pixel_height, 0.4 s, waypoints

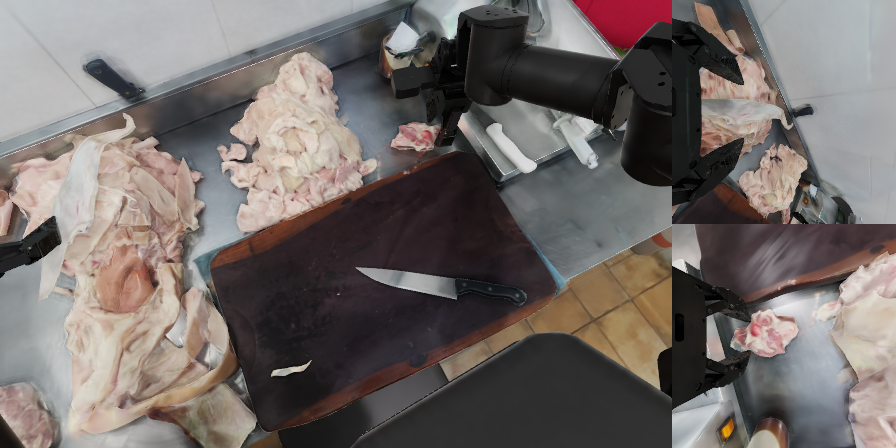R 226 786 520, -1 100 1, -16 -1 99, 59. L -483 591 246, 9 60 80, 99 2 -13, 95. Camera 807, 0 94 35, 100 0 0

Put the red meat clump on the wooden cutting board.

R434135016500499499500 L035209217500500500500
